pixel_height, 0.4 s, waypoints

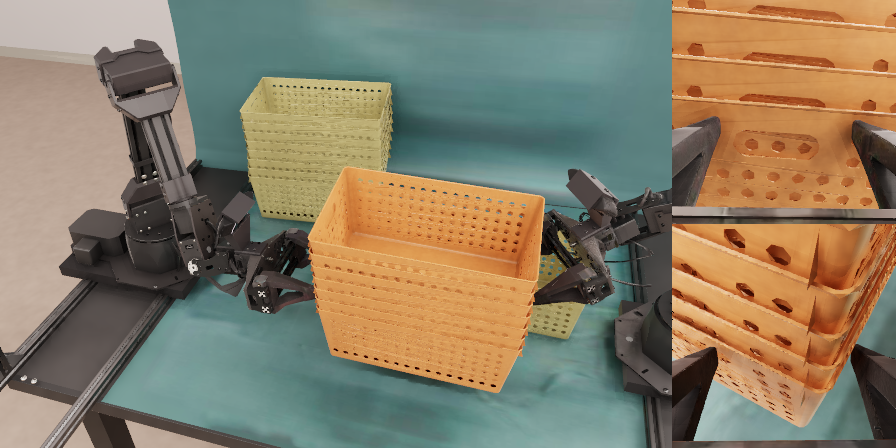R 247 612 666, -88 43 -19, -22 -4 97, 70. L -37 613 690, 95 -10 -30, -31 -3 -95, 69. Camera 807, -2 60 80, 100 4 0

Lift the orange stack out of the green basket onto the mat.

R500301158498508489499 L328296145501495504499
